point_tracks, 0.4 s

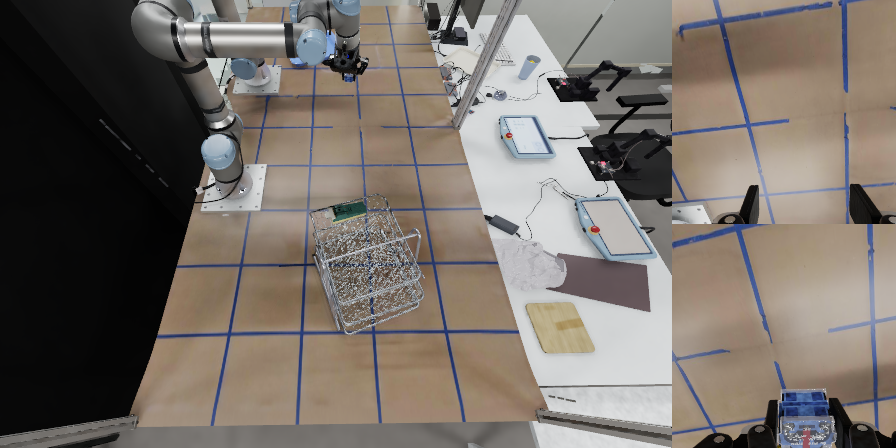R 48 -544 1055, 7 17 98, -98 -17 10, 38. L 9 -785 1177, -4 76 65, 99 11 -6, 63. Camera 1005, -1 -49 -87
0: (348.2, 52.0, 0.937)
1: (356.8, 77.8, 1.052)
2: (341.4, 75.9, 1.058)
10: (339.7, -3.5, 1.099)
11: (348.3, 34.3, 1.175)
12: (328.2, 32.9, 1.180)

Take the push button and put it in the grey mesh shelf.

0: (364.0, 97.9, 0.884)
1: (369.2, 120.6, 0.997)
2: (364.2, 118.6, 1.002)
10: (339.6, -3.4, 1.099)
11: (348.2, 34.4, 1.174)
12: (328.2, 33.0, 1.180)
